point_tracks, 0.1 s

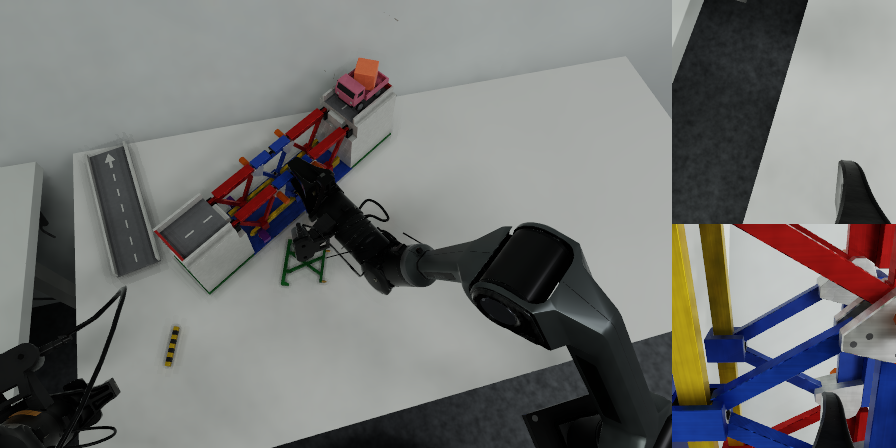R -63 -82 741, -67 -67 32, 1 -43 -90, 43. L -331 224 572, -20 7 98, 86 -46 21, 33. Camera 740, 0 -43 -90
0: (346.9, 223.2, 0.704)
1: (298.6, 183.7, 0.770)
2: (295.9, 163.2, 0.713)
10: (31.1, 438.3, 0.455)
11: (94.5, 390.1, 0.578)
12: (53.4, 412.7, 0.567)

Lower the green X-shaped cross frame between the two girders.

0: (346.6, 223.0, 0.701)
1: (298.2, 183.2, 0.767)
2: (295.1, 162.7, 0.709)
10: (31.3, 438.4, 0.455)
11: (94.7, 390.0, 0.578)
12: (53.3, 412.7, 0.566)
